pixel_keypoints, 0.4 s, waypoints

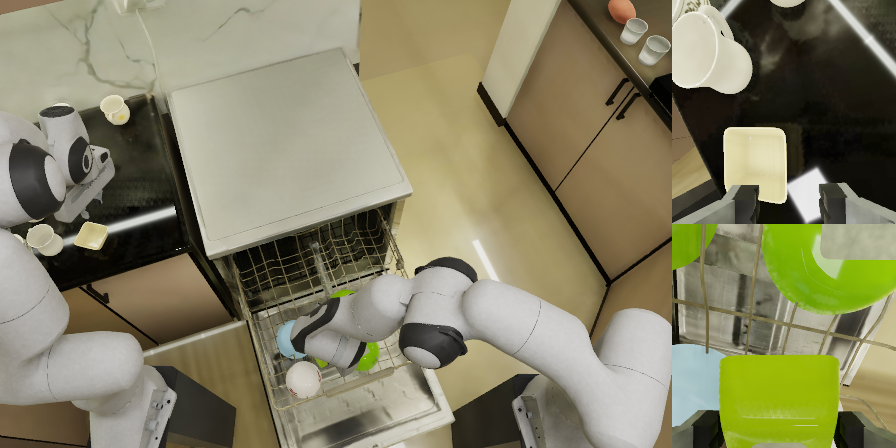R -33 368 1463, -32 60 73, 53 76 -39, 61. L -621 -42 1282, -7 71 70, 24 -67 70, 34. Camera 1207, -1 -45 -89

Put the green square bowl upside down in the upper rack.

R501662500482674499495705501 L243420497262467496251485500
